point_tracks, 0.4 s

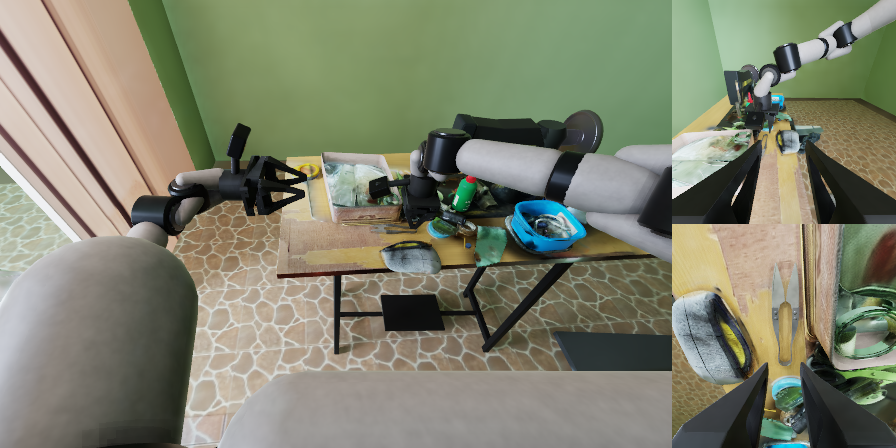R 178 -10 690, -1 70 71, 6 -71 70, 33. L -66 -70 539, 100 1 0, -1 71 -71, 45. Base. Camera 527, 0 -70 -72
0: (424.4, 177.7, 0.604)
1: (414.5, 228.2, 0.671)
2: (411.6, 211.9, 0.708)
10: (233.2, 184.9, 0.539)
11: (297.7, 197.1, 0.516)
12: (301.2, 174.7, 0.562)
base: (0.000, 0.000, 0.000)

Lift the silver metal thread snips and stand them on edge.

0: (423.8, 180.0, 0.607)
1: (413.9, 230.0, 0.674)
2: (411.2, 213.9, 0.711)
10: (233.2, 184.9, 0.539)
11: (297.7, 197.2, 0.515)
12: (301.2, 174.7, 0.562)
